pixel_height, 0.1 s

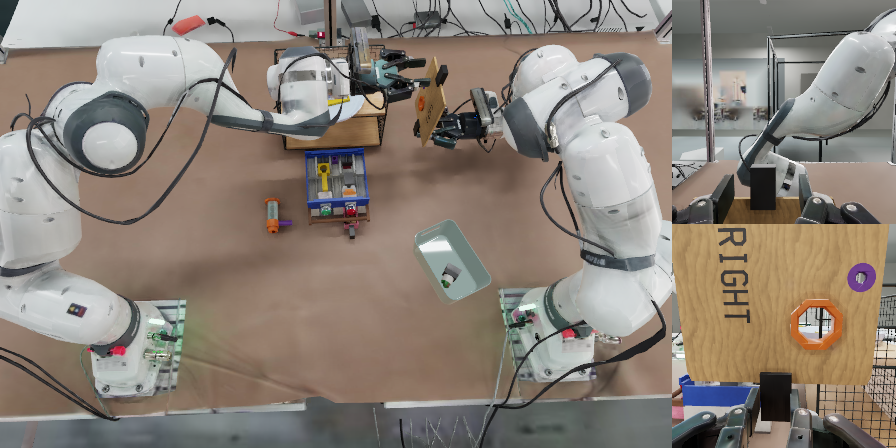R 229 918 693, -100 0 -7, -7 0 100, 26. L 195 699 683, 100 -2 8, 8 -1 -100, 52. Camera 1055, -1 91 40, 100 1 0

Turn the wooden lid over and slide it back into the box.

R420129137500500500474 L426072351499500503499
